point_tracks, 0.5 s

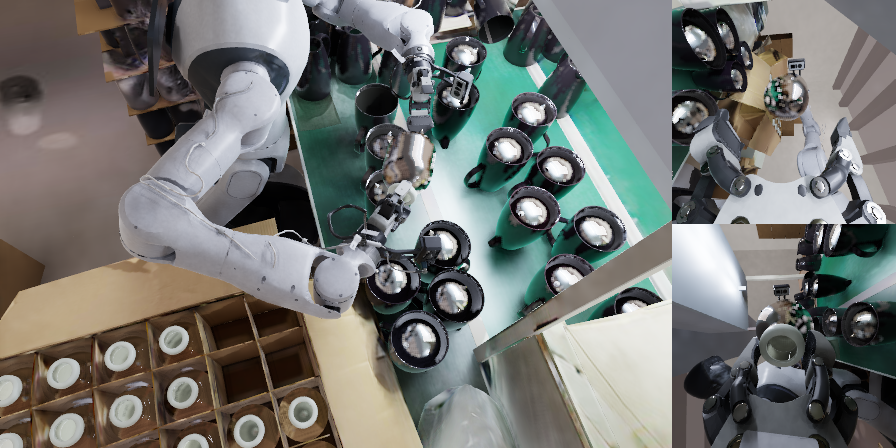R 135 -59 859, 57 -70 44, -5 50 86, 60. L 198 -242 962, 2 91 -41, -3 -41 -91, 120. Camera 1147, 0 -45 -89
0: (371.6, 237.0, 0.806)
1: (407.2, 182.4, 0.824)
2: (400.0, 205.1, 0.893)
10: (419.3, 74.6, 1.011)
11: (429.9, 94.3, 0.898)
12: (420.2, 134.6, 1.025)

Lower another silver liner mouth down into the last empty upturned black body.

0: (381.7, 233.6, 0.817)
1: (413.5, 183.7, 0.848)
2: (410.1, 194.4, 0.883)
10: (418.9, 78.2, 1.007)
11: (431.7, 96.3, 0.891)
12: (420.3, 138.3, 1.018)
